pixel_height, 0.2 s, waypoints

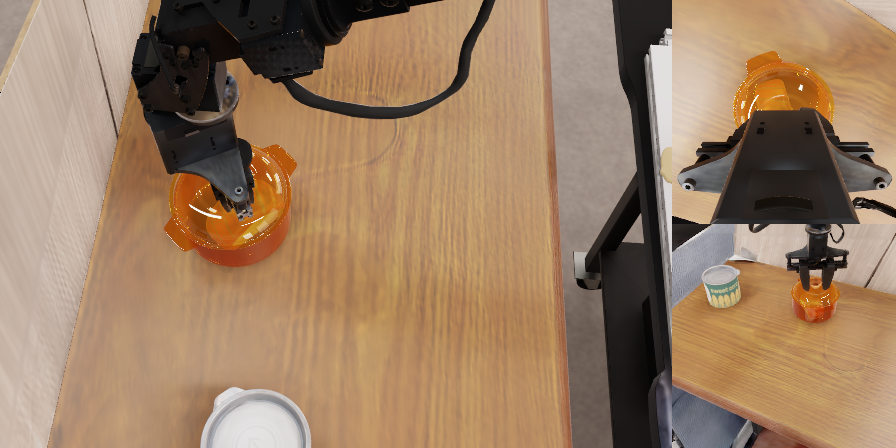R -83 501 292, -1 100 0, -39 -1 92, 23. Camera 566, -1 89 45, 100 1 0

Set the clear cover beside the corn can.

R221169075500500502493
